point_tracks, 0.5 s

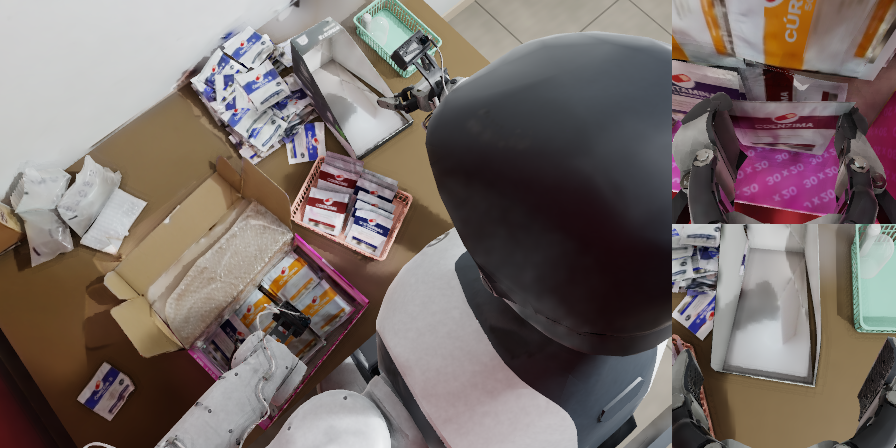R 127 -287 1043, -59 -39 71, 71 -67 22, 120. L -148 288 1040, -17 25 95, 79 61 -2, 71. Camera 1125, 0 -26 -96
0: (442.3, 95.1, 0.958)
1: (374.7, 103.7, 1.028)
2: (422.1, 61.4, 1.059)
10: (264.8, 367.2, 0.926)
11: (280.3, 380.5, 1.039)
12: (244.9, 352.6, 1.041)

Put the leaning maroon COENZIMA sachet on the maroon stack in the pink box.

10: (265.7, 368.4, 0.934)
11: (283.4, 383.4, 1.047)
12: (243.4, 351.6, 1.049)
